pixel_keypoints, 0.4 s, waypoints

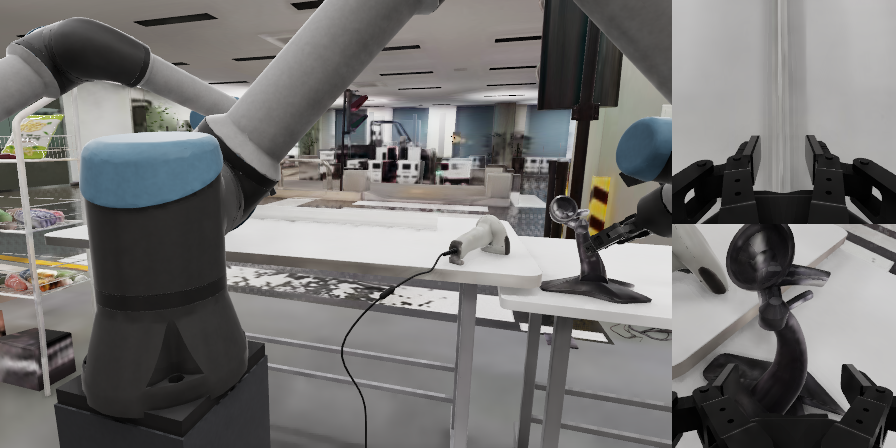R 493 33 722, -11 41 90, 94 -24 22, 78. L -213 -106 1261, 40 92 4, -32 18 -93, 35. Camera 225, 0 -98 -19

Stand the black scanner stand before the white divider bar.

R813492538741543534780523531 L418398500428451496438449503
